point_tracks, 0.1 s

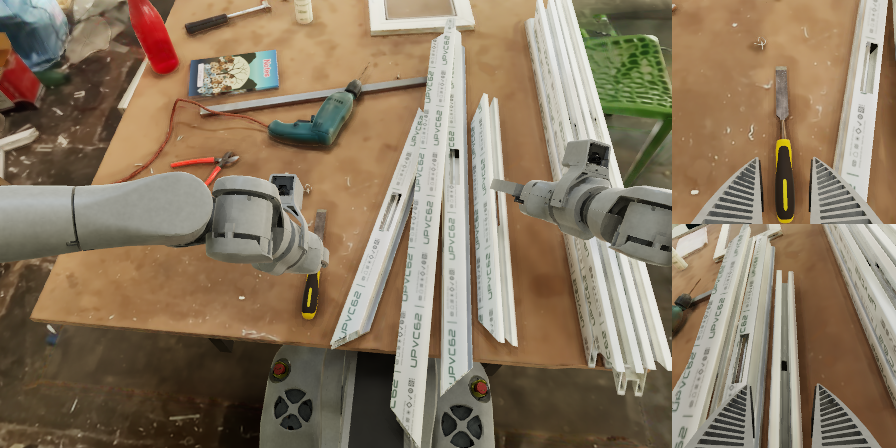R 330 -65 882, -13 -19 97, 96 23 17, 63. L -52 64 820, 14 21 97, 99 3 -15, 50. Camera 833, -6 -52 -85
0: (549.7, 198.1, 0.765)
1: (493.2, 184.0, 0.875)
2: (533.0, 194.7, 0.889)
10: (290.2, 249.9, 0.704)
11: (326.0, 261.6, 0.815)
12: (286.6, 259.8, 0.825)

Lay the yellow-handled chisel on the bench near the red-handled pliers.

0: (548.4, 195.8, 0.773)
1: (492.6, 181.9, 0.882)
2: (531.8, 192.5, 0.896)
10: (294.9, 251.6, 0.699)
11: (328.4, 257.6, 0.813)
12: (288.5, 255.5, 0.821)
